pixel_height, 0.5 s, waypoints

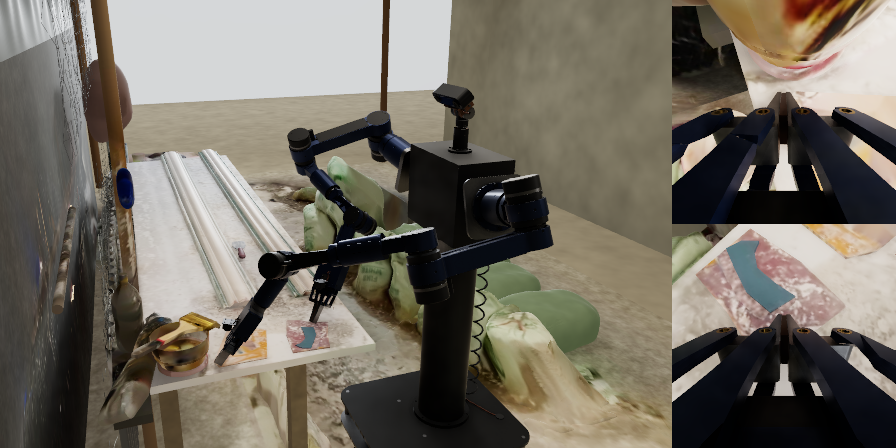R -64 862 1553, -35 81 -47, -81 -2 59, 0. L -302 864 1337, -56 82 -2, -3 0 100, 0. Base. Camera 885, 0 34 94, 100 0 0

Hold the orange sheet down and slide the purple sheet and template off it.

R320317022500500500500 L222359019500500499500 B500500500
